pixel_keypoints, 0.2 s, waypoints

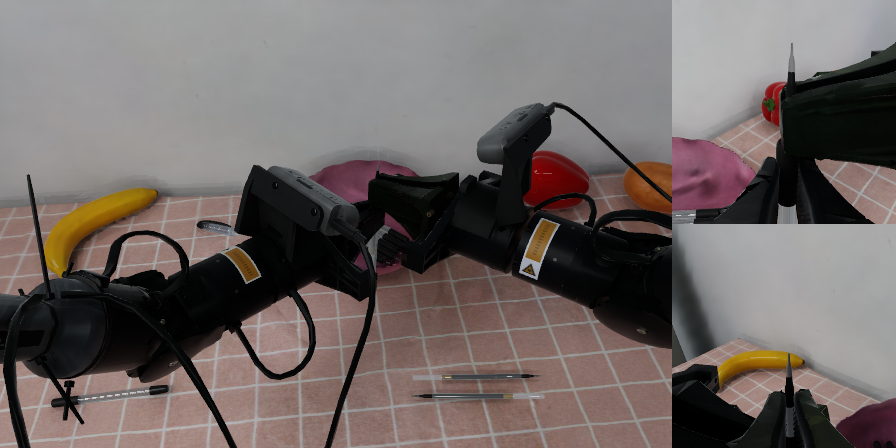R 46 -30 514, -80 -35 49, 60 -46 65, 4. L 31 -8 532, 75 -37 54, 66 44 -61, 9. Camera 557, -7 -70 -71

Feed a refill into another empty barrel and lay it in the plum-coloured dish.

R676519498539461487561436505 L428566500542497502524480497
